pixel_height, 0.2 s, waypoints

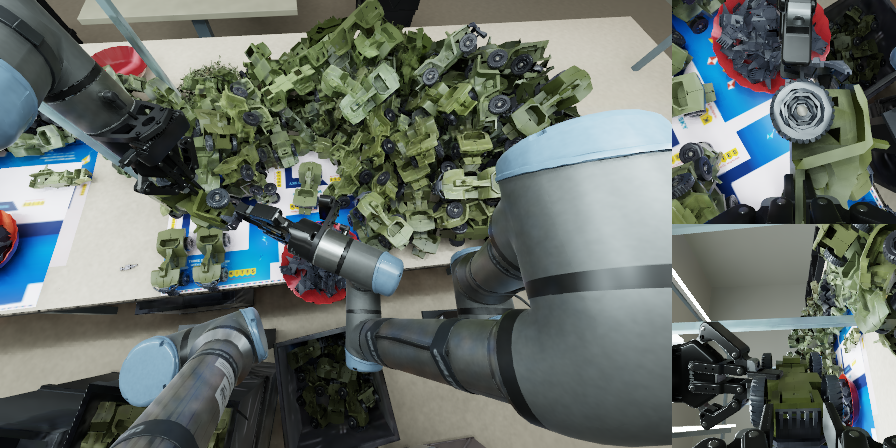R -173 447 202, -91 1 41, 0 100 -2, 37. L -269 422 240, 21 97 -13, -36 -5 -93, 8. Camera 759, 2 93 37, 100 -2 0

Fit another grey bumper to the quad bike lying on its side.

R243211311500500500463 L196190337500500500492
